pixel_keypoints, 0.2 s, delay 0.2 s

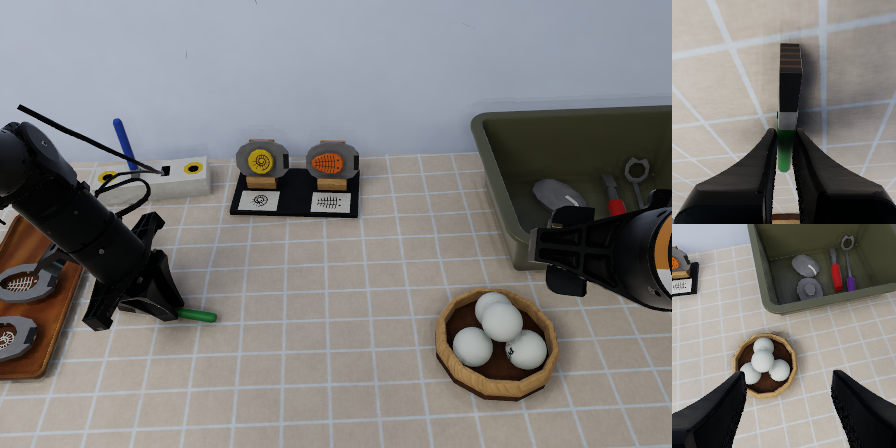R 199 25 398, 12 8 99, 99 11 -13, 65. L -189 93 625, 43 67 60, 16 -71 68, 11. Camera 525, -2 -70 -71

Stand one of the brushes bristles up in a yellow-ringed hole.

R860546499712540500842562499 L266415441335491488325512512
